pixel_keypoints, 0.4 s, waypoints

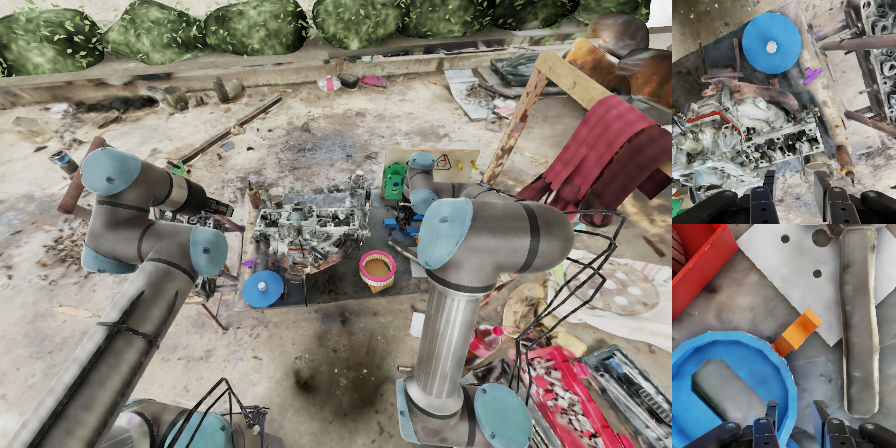R 268 5 1115, 1 64 77, -71 55 -44, 32. L -291 -36 744, 20 15 97, -94 -26 24, 35. Camera 924, -2 -63 -77

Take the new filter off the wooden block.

R546484411548518405539525411 L356463500380477499396482501
